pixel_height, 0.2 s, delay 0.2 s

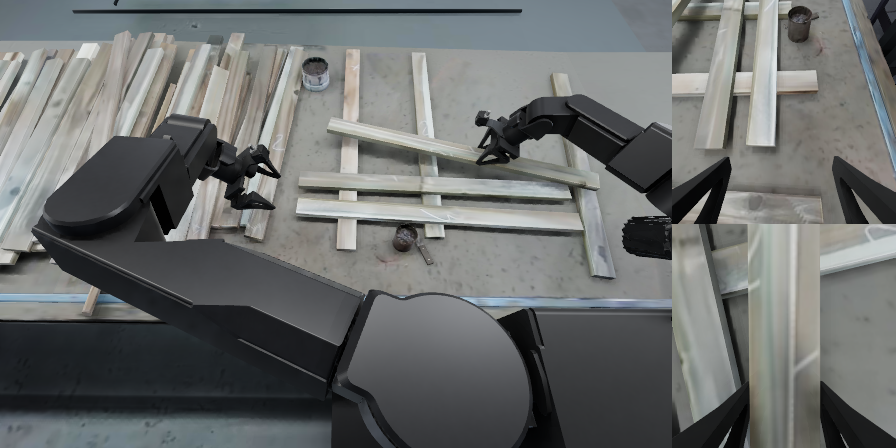R 389 679 553, -41 91 10, 27 2 96, 49. L -145 593 384, 71 70 -4, -7 1 -100, 80. Camera 752, -1 89 45, 100 1 0

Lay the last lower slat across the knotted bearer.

R462149076501478500457 L273191160500500500502
